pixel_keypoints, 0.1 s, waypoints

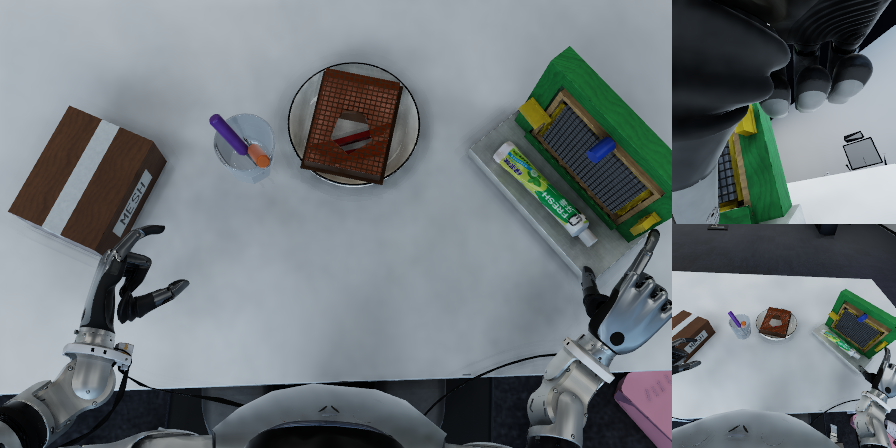R 356 45 891, 15 -72 68, -56 50 66, 81, tips -5 -44 140, -6 -146 132, 13 -74 87, 27 -78 83, 40 -81 75. L -195 43 839, 87 -34 36, -41 -91 12, 58, tips -9 60 137, -10 133 133, 5 79 82, 19 82 79, 34 82 75. Camera 947, 0 -25 -97

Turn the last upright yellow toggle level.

R782650506807500503738561506t500499500i501501501 L232614500321508500348602499t501502500i500498500
